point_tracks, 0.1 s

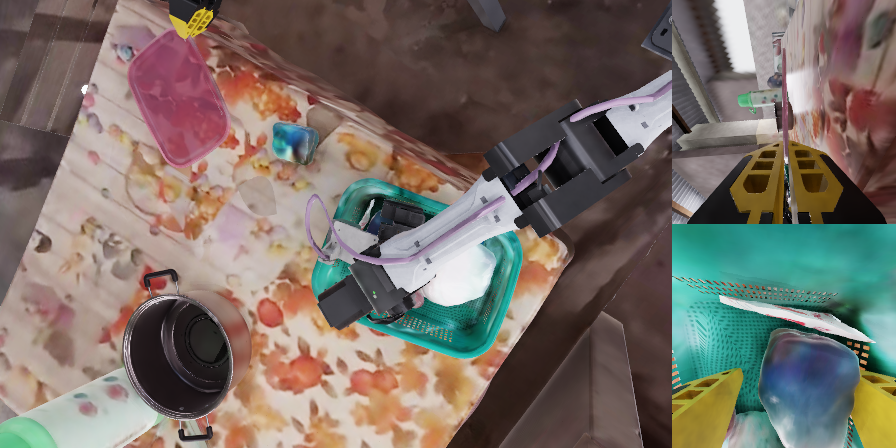R 87 31 924, 8 -21 97, 23 -95 -22, 93. L -249 -320 961, -38 87 32, 41 -15 90, 2. Camera 696, -38 10 -92
0: (391.3, 264.2, 0.807)
1: (381.8, 276.1, 0.937)
2: (399.8, 209.7, 0.912)
10: (208.3, -42.6, 0.922)
11: (190.1, 31.9, 0.971)
12: (181.4, 29.9, 0.951)

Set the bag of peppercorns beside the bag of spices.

0: (391.2, 264.5, 0.806)
1: (382.6, 275.9, 0.936)
2: (400.8, 209.2, 0.910)
10: (208.3, -42.6, 0.922)
11: (189.6, 31.8, 0.970)
12: (181.8, 30.0, 0.952)
